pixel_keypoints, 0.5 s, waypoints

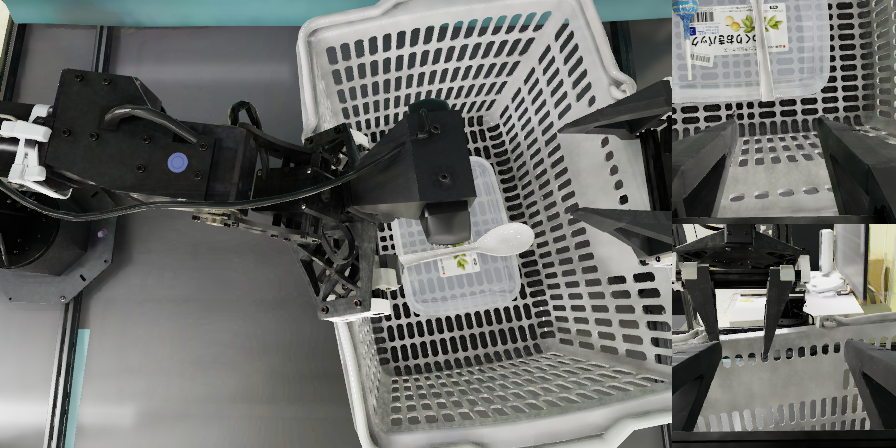R 207 -46 369, -99 -5 -9, 3 -97 26, 66. L 53 17 433, 55 21 81, 9 95 -31, 44. Camera 684, -4 -24 -97

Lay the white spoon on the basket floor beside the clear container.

R873431500 L545532604579594618568516602
